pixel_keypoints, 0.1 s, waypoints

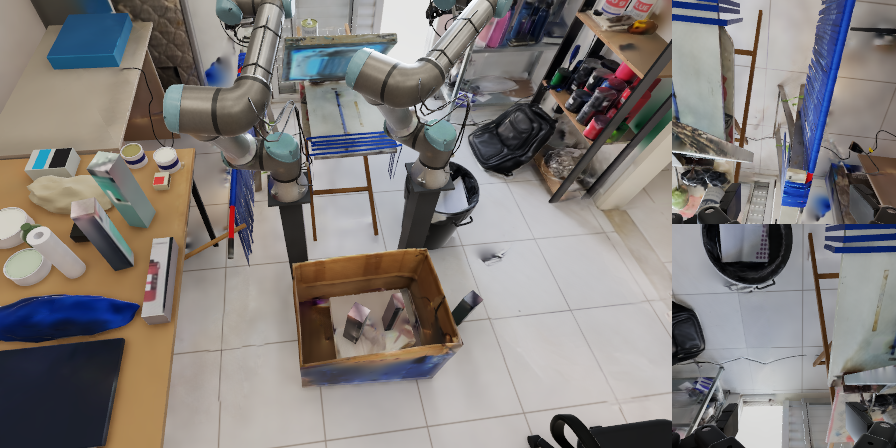R 395 -745 1442, -4 16 99, -100 8 -5, 88. L -313 -685 1392, -8 19 98, -98 19 -12, 88. Camera 1119, 0 -61 -79

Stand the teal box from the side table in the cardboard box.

L387180498379229491406213501
